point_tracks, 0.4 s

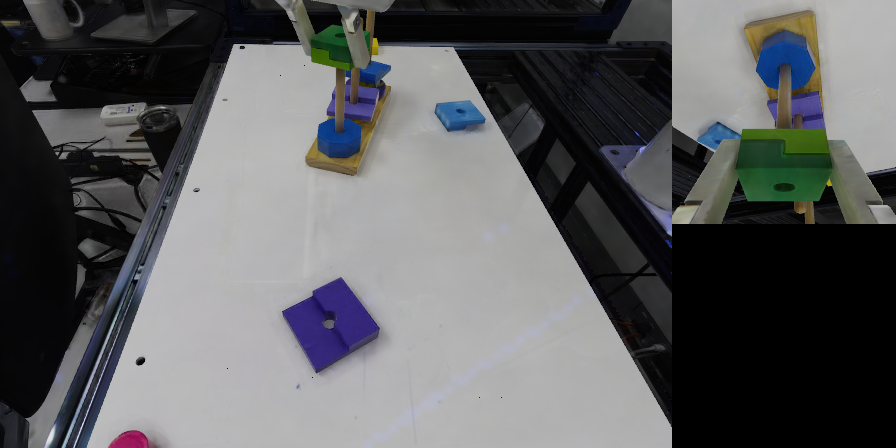R -1 -230 512, 23 30 92, -88 -35 34, 59. Camera 395, 2 -68 -73
0: (308.2, -30.7, 0.401)
1: (362.1, 57.7, 0.498)
2: (309.9, 46.1, 0.525)

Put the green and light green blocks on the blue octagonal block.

0: (308.4, -12.3, 0.414)
1: (345.5, 67.8, 0.519)
2: (320.8, 61.0, 0.531)
